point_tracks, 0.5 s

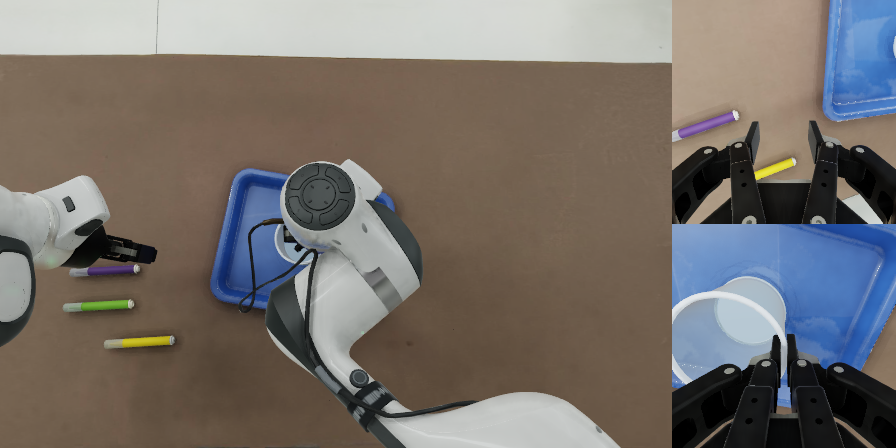R -19 23 756, -2 15 99, 100 -5 2, 7. L -329 48 720, 21 19 96, 96 17 -24, 50. Camera 865, 2 -15 -99
0: (324.1, 227.8, 0.637)
1: (317.0, 237.8, 0.755)
2: (332.6, 236.9, 0.756)
10: (81.7, 241.6, 0.605)
11: (155.5, 256.7, 0.712)
12: (119.8, 248.9, 0.729)

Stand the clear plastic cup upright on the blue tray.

0: (324.7, 230.5, 0.660)
1: (319.7, 239.8, 0.778)
2: (330.9, 239.2, 0.779)
10: (81.6, 241.6, 0.605)
11: (155.4, 256.6, 0.712)
12: (119.7, 248.9, 0.729)
